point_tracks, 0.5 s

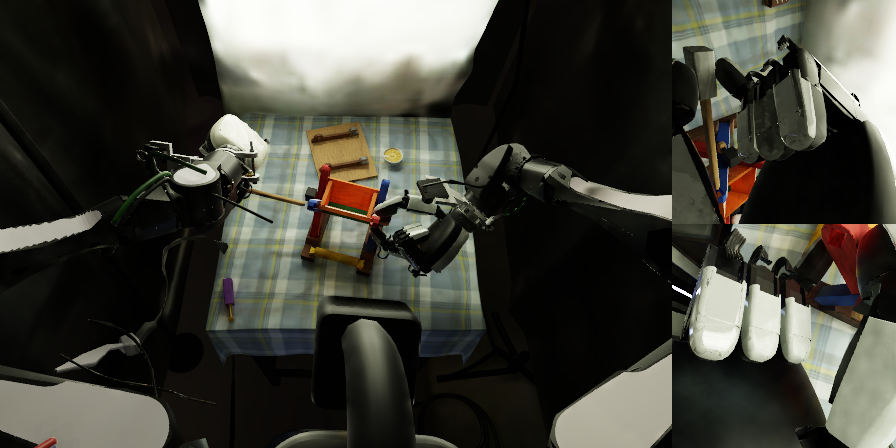R 72 -3 742, -76 -25 60, 24 -97 -11, 19, tips 45 94 66, 46 49 71, 24 75 6, 38 73 -9, 50 73 -26. L -196 -72 763, -1 50 87, 28 -83 48, 14, tips 39 -92 70, 39 -51 72, 23 -73 11, 38 -73 -4, 48 -73 -18. Camera 755, 1 -50 -86
0: (440.4, 241.7, 0.670)
1: (374.7, 233.3, 0.744)
2: (380.3, 211.6, 0.740)
3: (0.045, 0.094, 0.066)
4: (0.046, 0.049, 0.071)
5: (0.024, 0.075, 0.006)
6: (0.038, 0.073, -0.009)
7: (0.050, 0.073, -0.026)
10: (208.1, 137.9, 0.659)
11: (229.1, 176.0, 0.771)
12: (221.2, 191.2, 0.754)
13: (0.039, -0.092, 0.070)
14: (0.039, -0.051, 0.072)
15: (0.023, -0.073, 0.011)
16: (0.038, -0.073, -0.004)
17: (0.048, -0.073, -0.018)

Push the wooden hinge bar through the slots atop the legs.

0: (440.5, 241.7, 0.670)
1: (376.1, 228.0, 0.743)
2: (379.0, 216.8, 0.741)
10: (219.1, 137.5, 0.656)
11: (236.0, 179.7, 0.764)
12: (231.3, 188.4, 0.754)
